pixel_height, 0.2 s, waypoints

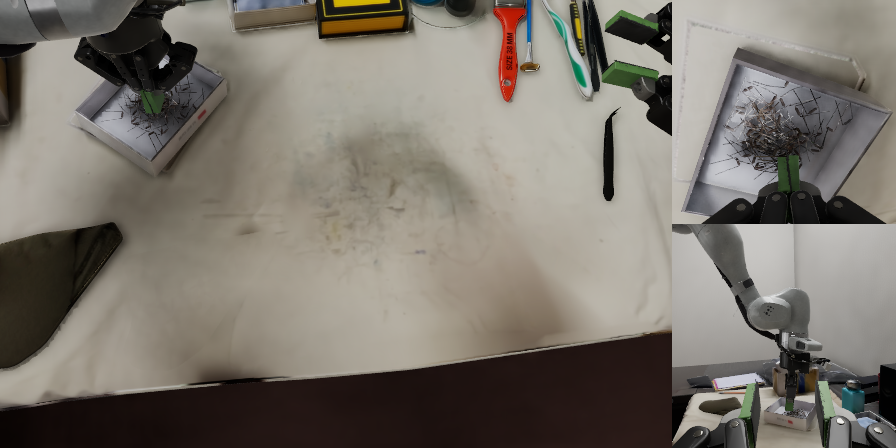R 257 594 420, -95 -28 16, 17 0 99, 44. L -182 803 494, 9 99 -9, 98 -11 -16, 0. Camera 841, 2 92 39, 100 -2 0

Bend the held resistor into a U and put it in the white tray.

R622048248500500500499 L154097038500500500517
